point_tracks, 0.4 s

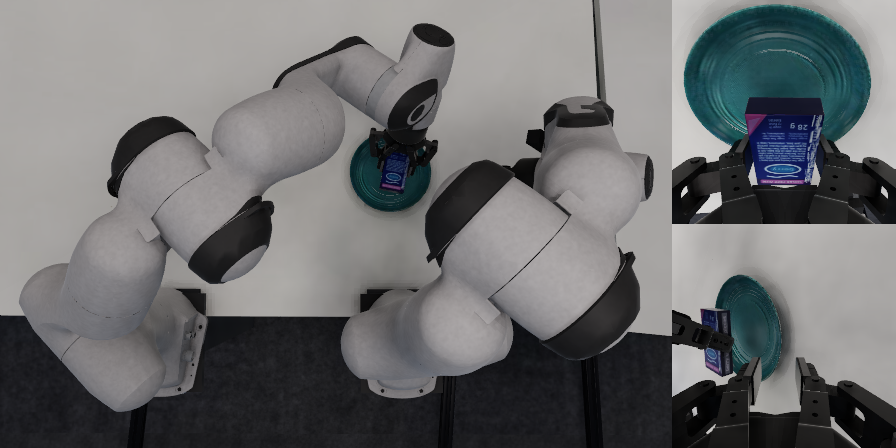R 277 -92 1119, -66 -6 75, 72 23 66, 29. L 125 -119 1146, -9 55 83, 98 20 -2, 48. Camera 1206, 0 -11 -99
0: (527.6, 178.2, 1.029)
1: (466.1, 174.9, 1.103)
2: (479.5, 181.7, 1.135)
10: (407.7, 126.2, 1.047)
11: (412.2, 170.0, 1.146)
12: (380.0, 163.6, 1.147)

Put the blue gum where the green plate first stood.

0: (527.6, 178.3, 1.029)
1: (466.1, 174.9, 1.103)
2: (479.5, 181.7, 1.135)
10: (386.0, 149.4, 1.044)
11: (381.7, 189.6, 1.142)
12: (368.6, 186.2, 1.143)
